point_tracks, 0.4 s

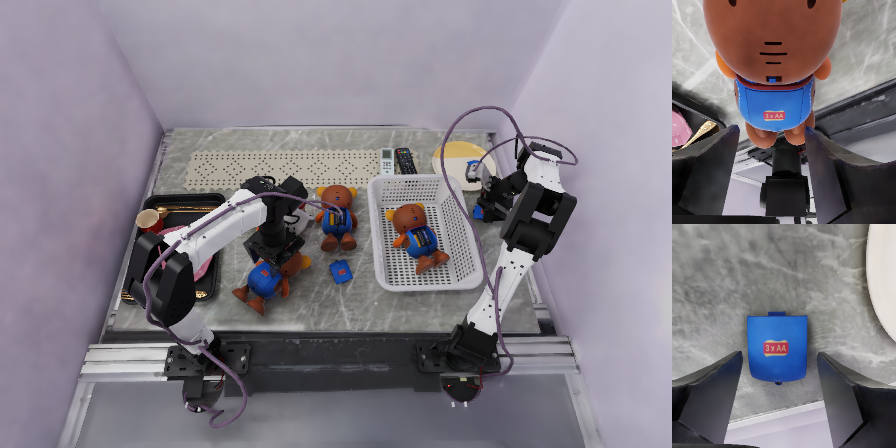R 453 -43 1102, -42 35 84, 33 -80 50, 67. L -171 100 904, -6 53 84, 78 55 -30, 58. Camera 948, 2 -51 -86
0: (520.2, 193.0, 1.002)
1: (484.9, 221.4, 1.081)
2: (488.4, 198.7, 1.124)
10: (261.0, 240.4, 0.803)
11: (278.1, 273.9, 0.892)
12: (255.4, 255.4, 0.916)

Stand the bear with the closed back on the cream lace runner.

0: (520.2, 193.0, 1.002)
1: (484.9, 221.6, 1.080)
2: (488.4, 198.5, 1.124)
10: (262.5, 241.4, 0.813)
11: (283.2, 278.5, 0.897)
12: (252.7, 253.3, 0.930)
